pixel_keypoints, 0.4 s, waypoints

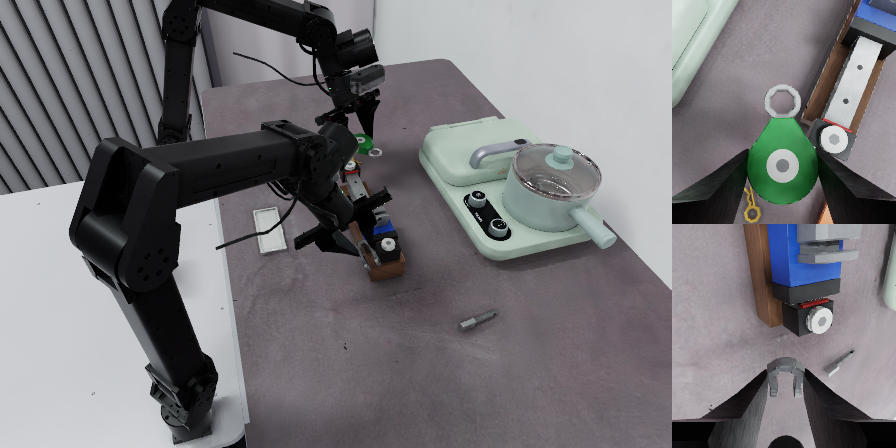R 46 40 764, 49 60 63, 86 -46 -23, 25. L 52 -179 977, 34 87 36, -75 48 -45, 50. Camera 687, -1 -70 -71

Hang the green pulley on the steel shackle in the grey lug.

R487440496525487514540486498 L525312415517410419546404396
